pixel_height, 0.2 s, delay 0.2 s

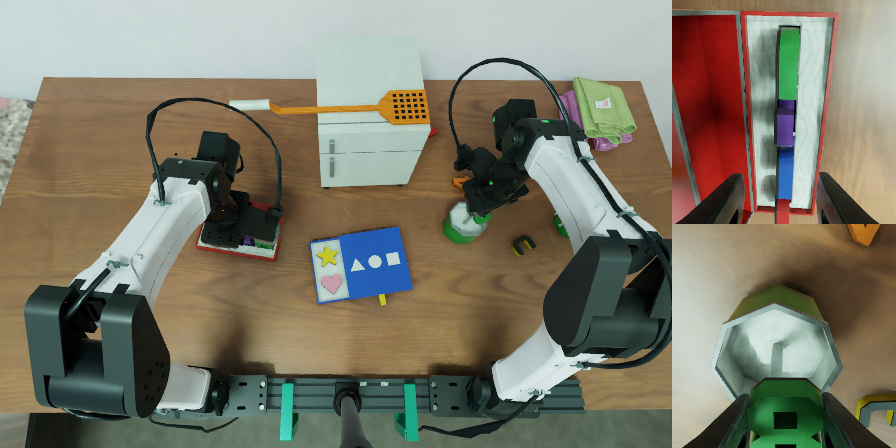R 297 686 290, 0 100 0, 92 0 39, 31. L -187 693 238, 0 100 5, -16 5 -99, 35. Camera 794, 1 94 34, 100 -1 0

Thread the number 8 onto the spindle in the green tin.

R476212099497500501494 L237230101500500500501
